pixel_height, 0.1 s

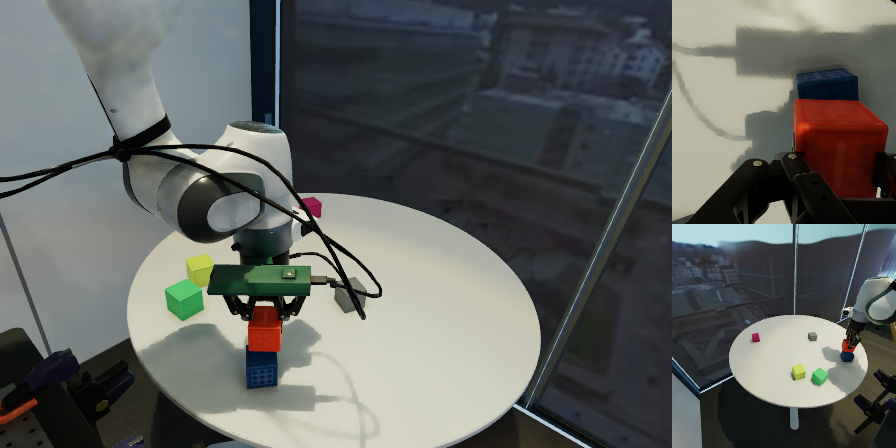R -81 471 497, 1 100 0, -100 1 -5, 45. Camera 578, 4 47 88, 100 -8 0

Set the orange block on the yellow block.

R248297137499501501460
